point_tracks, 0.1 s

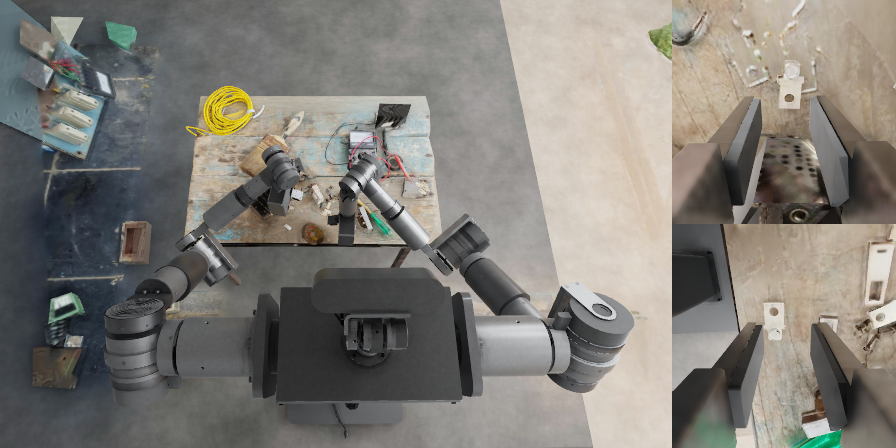R 30 17 1229, -1 35 94, 4 -94 35, 22. L -156 -69 1273, 1 35 94, -19 92 -34, 22. Camera 1203, 1 -35 -94
0: (347.0, 215.1, 1.116)
1: (345.4, 235.7, 1.222)
2: (345.8, 223.0, 1.236)
10: (282.7, 186.3, 1.160)
11: (286.1, 208.6, 1.266)
12: (289.2, 196.9, 1.280)

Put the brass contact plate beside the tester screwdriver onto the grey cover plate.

0: (343.4, 220.2, 1.131)
1: (342.3, 240.0, 1.236)
2: (342.6, 227.8, 1.250)
10: (282.4, 186.9, 1.163)
11: (285.6, 209.2, 1.268)
12: (288.6, 197.6, 1.283)
